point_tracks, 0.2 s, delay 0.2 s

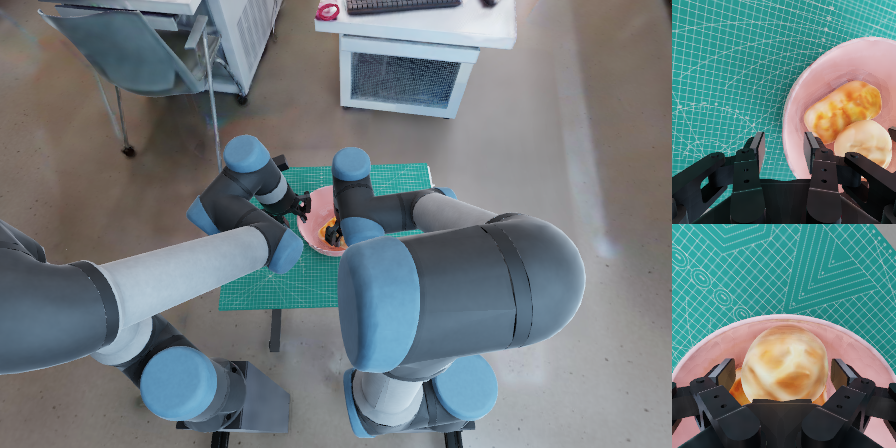R 34 22 1007, 2 48 87, -71 62 -33, 85. L -104 -10 967, 22 42 88, 94 -33 -8, 36. Camera 973, -2 -48 -88
0: (349.8, 208.3, 0.902)
1: (363.0, 219.9, 1.024)
2: (334.7, 245.3, 0.989)
10: (276.8, 196.8, 0.861)
11: (304.6, 216.2, 0.965)
12: (283.7, 223.7, 0.969)

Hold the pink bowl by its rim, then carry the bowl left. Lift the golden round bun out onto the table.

0: (350.2, 193.1, 0.846)
1: (364.1, 207.2, 0.969)
2: (334.2, 233.7, 0.934)
10: (276.7, 196.9, 0.861)
11: (304.5, 216.3, 0.965)
12: (283.6, 223.8, 0.969)
